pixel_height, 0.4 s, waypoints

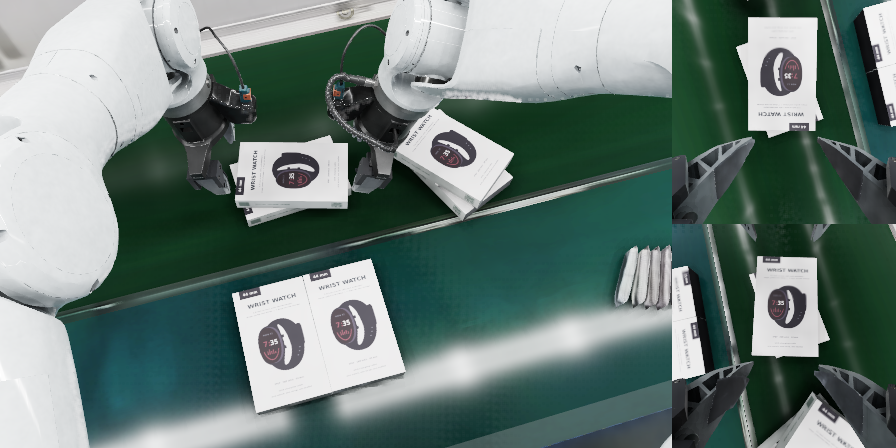R 35 707 426, -31 95 1, 1 -1 100, 79. L -154 709 423, 17 98 -1, -1 0 -100, 78. Camera 787, 0 91 42, 100 0 0

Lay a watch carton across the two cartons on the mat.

R357167057499500500500 L230167055500500500501
